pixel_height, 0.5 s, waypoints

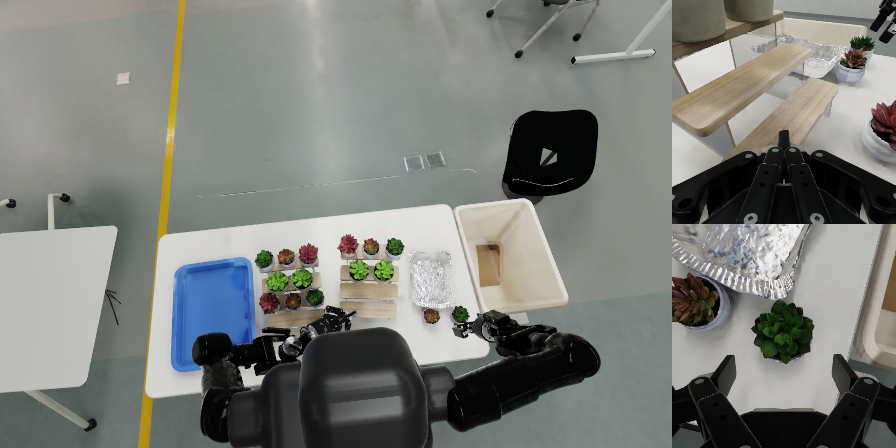R 425 1284 222, -13 94 32, 93 1 37, 85. L 39 1288 246, 77 42 48, 52 0 -85, 0. Camera 1356, -1 91 41, 100 1 0

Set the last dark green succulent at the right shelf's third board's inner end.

R460319024499500499501 L352314068500500500500
